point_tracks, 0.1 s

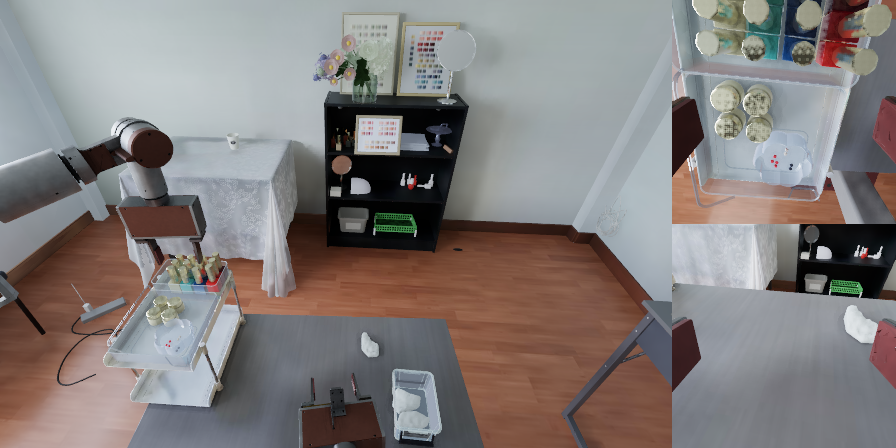R -6 354 711, -12 -29 95, 99 -7 11, 84. L -370 79 757, 0 81 58, 100 -3 3, 84. Base. Head 0 36. Camera 813, 0 -82 -58
0: (340.6, 432.6, 0.597)
1: (309.9, 386.3, 0.706)
2: (356.4, 380.6, 0.717)
10: (163.6, 215.6, 0.687)
11: (201.9, 256.9, 0.759)
12: (157.3, 258.2, 0.755)
base: (0.000, 0.000, 0.000)
head: (0.000, 0.620)

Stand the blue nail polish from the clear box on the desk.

0: (340.6, 432.6, 0.597)
1: (310.0, 386.3, 0.706)
2: (356.4, 380.6, 0.717)
base: (0.007, -0.002, 0.000)
